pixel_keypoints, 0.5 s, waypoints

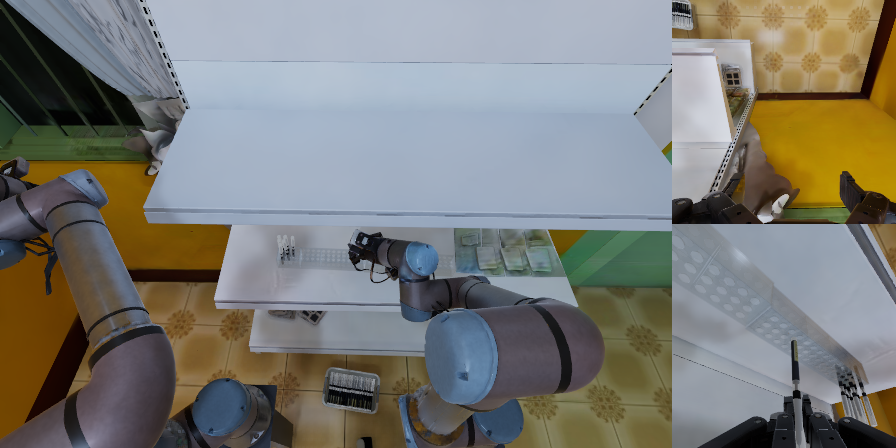R 53 66 1085, -51 -6 86, -73 56 -39, 10. L -628 -32 847, 2 11 99, -100 -3 2, 88. Camera 1656, -2 -57 -82

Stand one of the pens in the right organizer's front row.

R563541511540532508535538512 L200467500
